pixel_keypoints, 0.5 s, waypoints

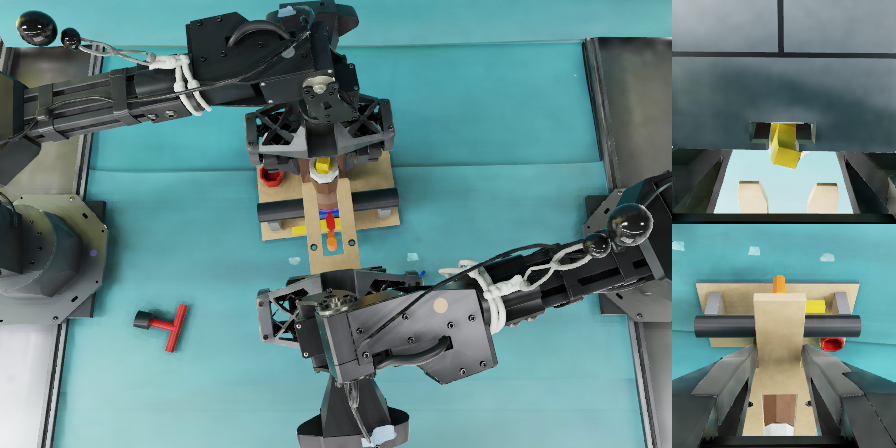R 3 74 548, -2 -1 100, -99 12 -2, 23. L -18 -74 604, 0 27 96, 99 -11 3, 52. Camera 784, -2 -26 -96

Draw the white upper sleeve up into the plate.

R507633499511600498493604499 L485338505499406503474410505
